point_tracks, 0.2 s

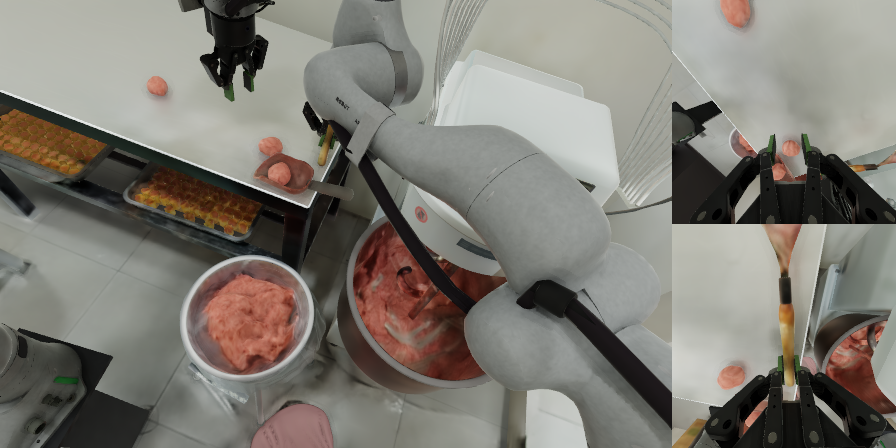R -19 -187 813, -22 41 88, 96 27 11, 19. L -201 -279 752, -16 53 83, 69 -54 48, 44. Camera 1423, 16 -54 -83
0: (339.8, 102.2, 0.707)
1: (319.2, 137.6, 0.811)
2: (335.8, 142.7, 0.815)
10: (234.3, 32.8, 0.652)
11: (251.1, 83.5, 0.768)
12: (225.8, 94.9, 0.737)

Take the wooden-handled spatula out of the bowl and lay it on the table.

0: (333.8, 106.6, 0.715)
1: (319.3, 143.5, 0.820)
2: (327.8, 146.1, 0.821)
10: (234.3, 32.9, 0.652)
11: (251.0, 83.6, 0.767)
12: (225.8, 94.9, 0.737)
